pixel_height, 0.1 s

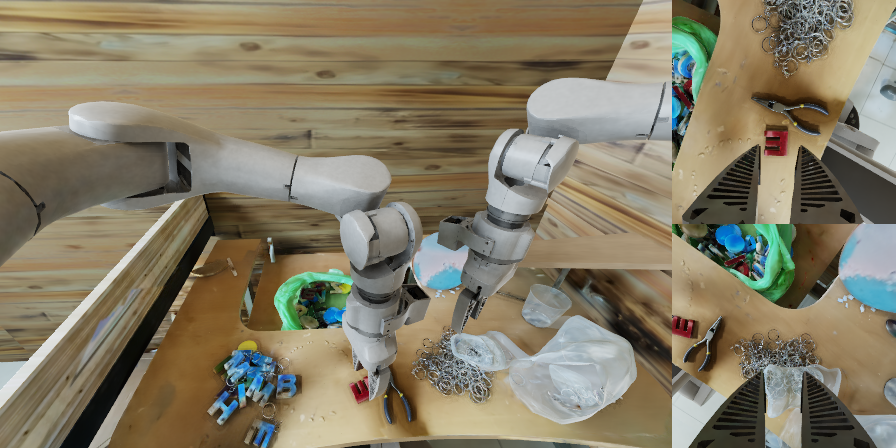R 262 459 360, 0 100 0, 79 0 61, 48. L 57 525 276, 0 100 0, 40 0 -91, 49. Base. Camera 645, 0 54 84, 100 0 0

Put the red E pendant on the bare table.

R466319185500500500501 L367378120500500500501 B508501500
